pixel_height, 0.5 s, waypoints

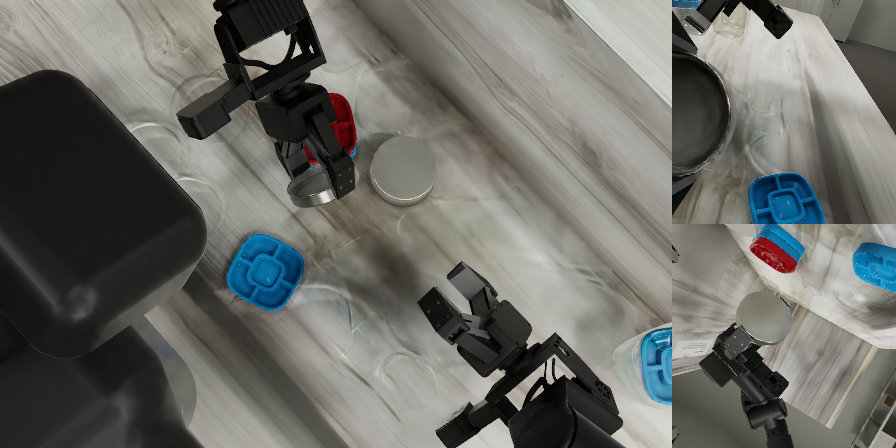R 106 1004 115, -68 1 73, -37 -87 -34, 107. L -14 1058 223, 32 56 -76, -55 77 33, 84. Camera 1201, 0 99 17, 100 0 0

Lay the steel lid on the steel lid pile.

R410233202516500484501 L335171171471481490489
